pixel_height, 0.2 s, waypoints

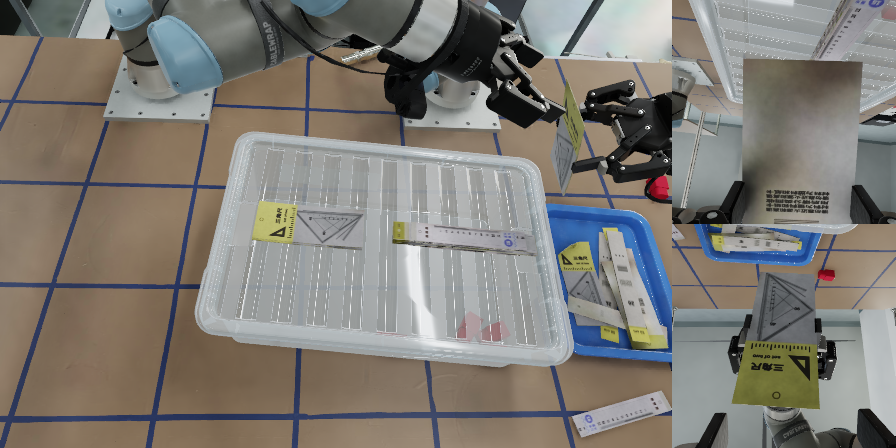R 275 355 397, 91 42 2, -2 1 100, 87. L 350 451 395, -92 38 -3, 7 8 -99, 73. Camera 830, 5 87 49, 100 -6 0

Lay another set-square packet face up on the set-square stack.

R548089473502500500501 L562142380490504504488
